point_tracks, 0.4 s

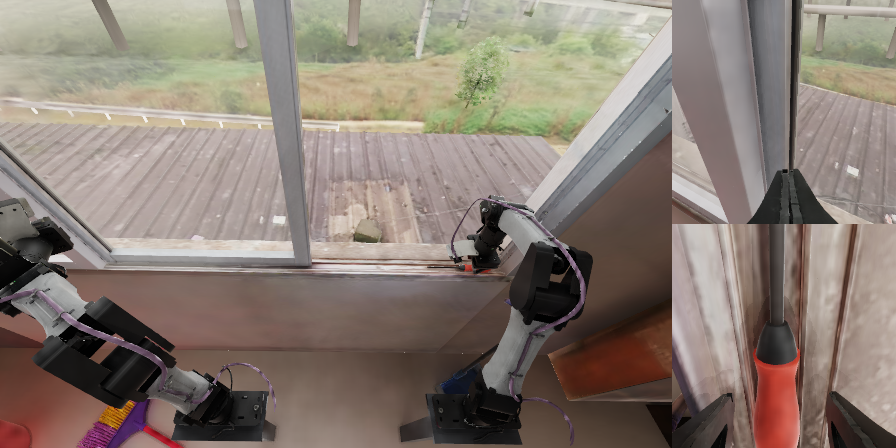R 435 126 891, 5 63 77, 1 -78 63, 46. L -649 -4 631, -44 -57 70, 90 -33 29, 0. Camera 791, 3 -63 -77
0: (488.1, 241.9, 0.798)
1: (477.2, 273.4, 0.870)
2: (470.8, 255.2, 0.912)
10: (28.4, 257.4, 0.548)
11: (51.0, 220.8, 0.634)
12: (40.3, 223.8, 0.628)

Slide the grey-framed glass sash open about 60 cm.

0: (502.7, 241.5, 0.702)
1: (488.9, 276.0, 0.783)
2: (479.8, 243.1, 0.831)
10: (28.3, 257.5, 0.548)
11: (50.9, 220.9, 0.634)
12: (40.2, 223.8, 0.629)
